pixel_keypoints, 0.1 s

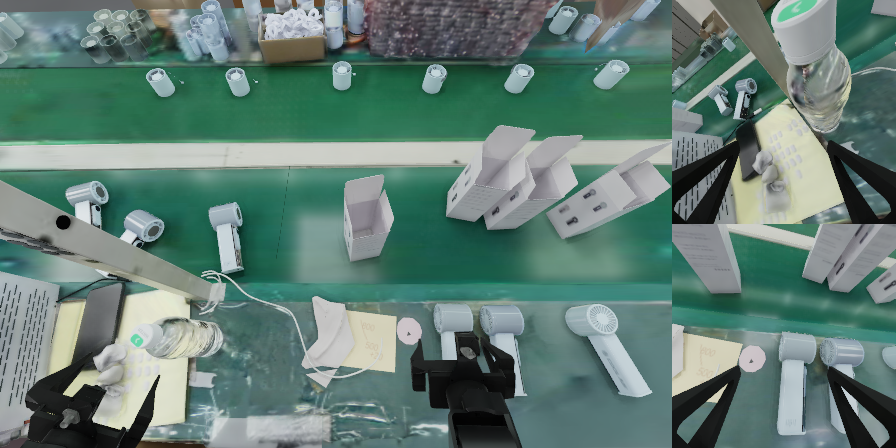R 198 209 496, 13 -37 92, 98 -9 -18, 100. L -329 228 443, 1 -48 88, 86 46 24, 99. Camera 643, -2 -39 -92

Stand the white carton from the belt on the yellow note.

R621763509563661493637654503
